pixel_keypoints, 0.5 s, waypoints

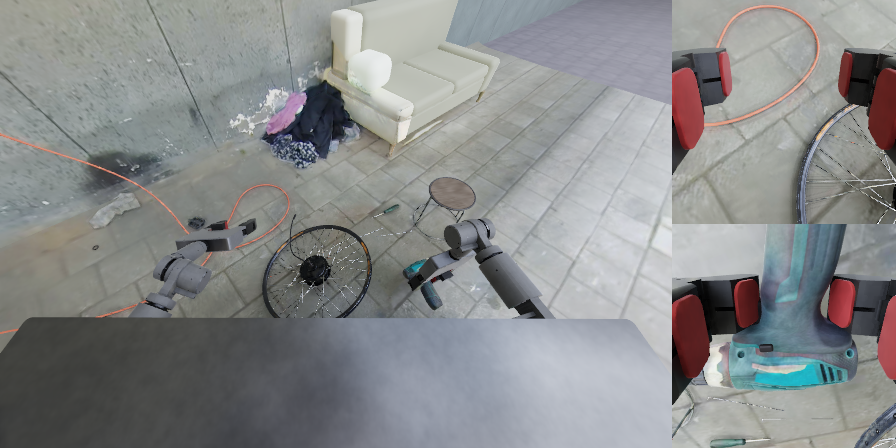R 385 254 997, -3 54 84, -93 30 -23, 47. L -426 1 999, -1 -24 97, 100 -2 1, 106. Base. Camera 1160, 1 -58 -81

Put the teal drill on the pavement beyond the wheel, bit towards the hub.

R598572500593584499582590502 L391511500 B523490527
